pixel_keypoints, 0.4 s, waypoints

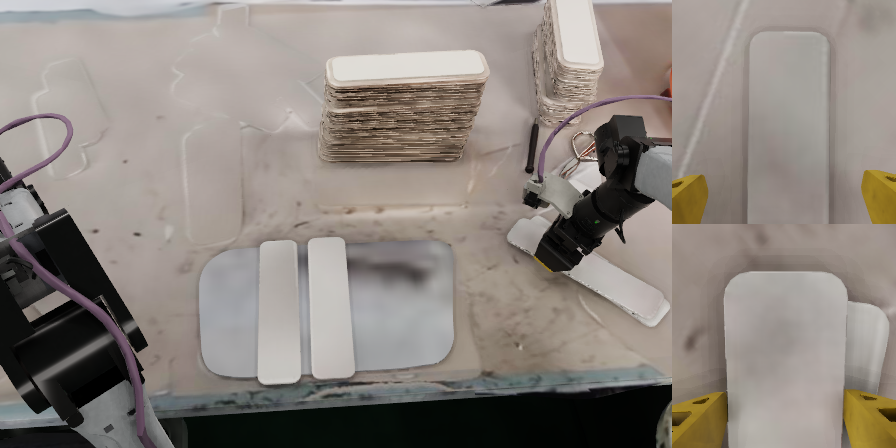R 336 32 939, -28 44 86, 61 -61 51, 59. L -423 72 858, -32 35 88, 63 -62 47, 77. Camera 769, 0 -63 -78

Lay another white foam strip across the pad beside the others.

R759456459696531468720492463 L191537500232541501171613499
